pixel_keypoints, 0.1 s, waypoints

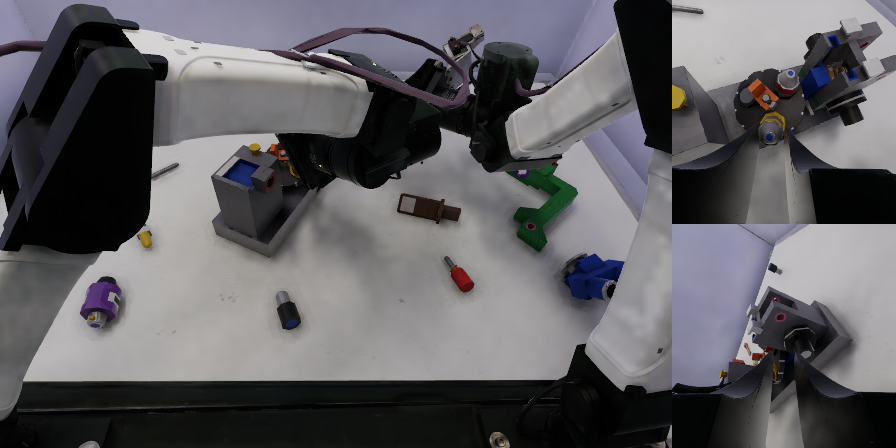R 62 -182 620, -79 -41 46, 38 28 89, 21. L -53 -99 580, -56 -31 77, 74 -60 29, 24. Camera 483, 3 -65 -76

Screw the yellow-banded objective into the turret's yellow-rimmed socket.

R607363500535321504542340497 L508393508475378516463384526
